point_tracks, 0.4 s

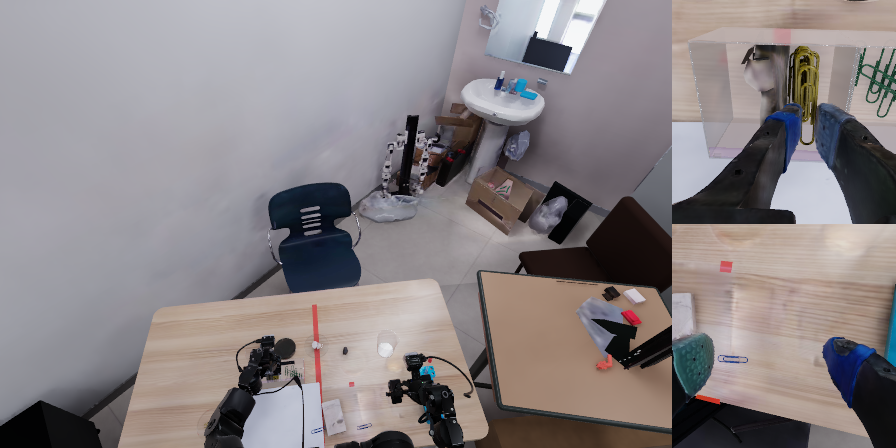R 193 483 1030, -31 25 92, 95 -1 32, 60. L -217 510 1189, 2 54 84, 99 -11 5, 8. Camera 1281, -3 -67 -74
0: (421.4, 392.1, 0.920)
1: (388.2, 386.2, 1.017)
2: (411.6, 382.1, 1.042)
10: (267.1, 363.5, 1.088)
11: (277.6, 370.0, 1.190)
12: (269.6, 371.0, 1.188)

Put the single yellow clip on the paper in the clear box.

0: (421.3, 392.1, 0.920)
1: (388.1, 386.1, 1.017)
2: (411.6, 382.1, 1.042)
10: (267.9, 364.5, 1.095)
11: (280.4, 371.0, 1.196)
12: (268.2, 372.4, 1.194)
